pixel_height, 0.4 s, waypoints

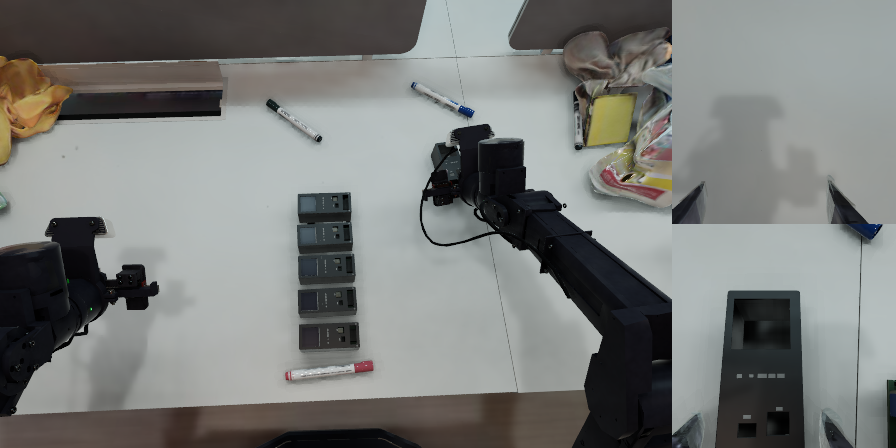R 226 714 384, -11 76 64, 98 -1 18, 57. L -312 614 171, -1 82 57, 100 -1 3, 60. Camera 756, 1 93 38, 100 -1 0

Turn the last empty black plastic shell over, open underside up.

R456178038499500501443 L118274142500500500501
